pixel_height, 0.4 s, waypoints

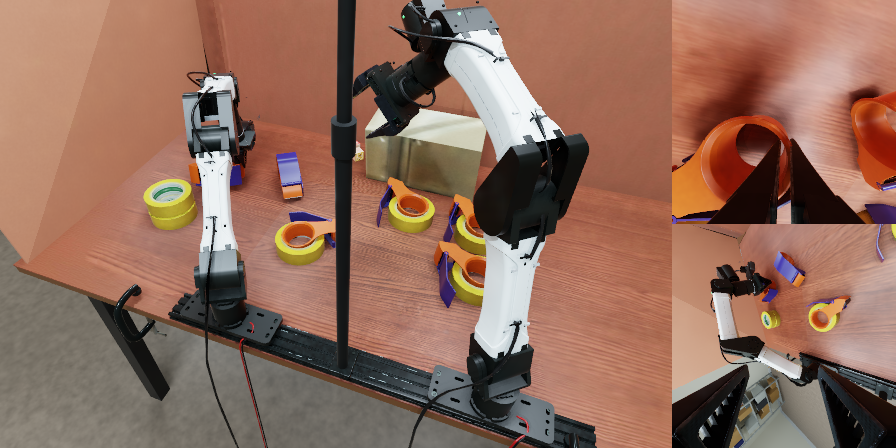R 44 366 697, -65 69 30, 57 71 -40, 69. L -270 673 1011, 6 99 11, 99 -5 -12, 9. Camera 733, 0 67 74, 100 0 0

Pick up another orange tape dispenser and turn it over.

R355142302471482513501 L262155135515577515491
